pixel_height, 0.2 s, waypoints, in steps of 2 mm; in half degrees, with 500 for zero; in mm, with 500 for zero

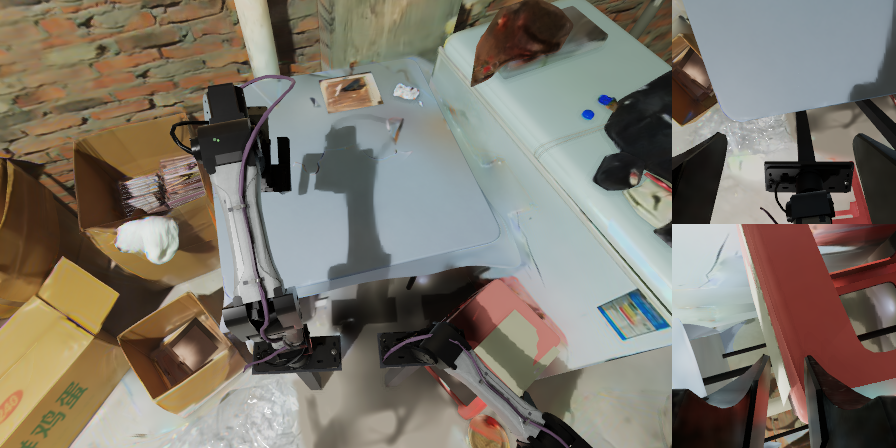R 512 1179 72, 51 29 81, -20 96 -21, 24. L -166 629 424, -3 88 47, 100 2 3, 87. Camera 1639, -2 88 48, 100 2 0

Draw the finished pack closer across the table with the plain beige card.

R526398231497501496501 L259188505
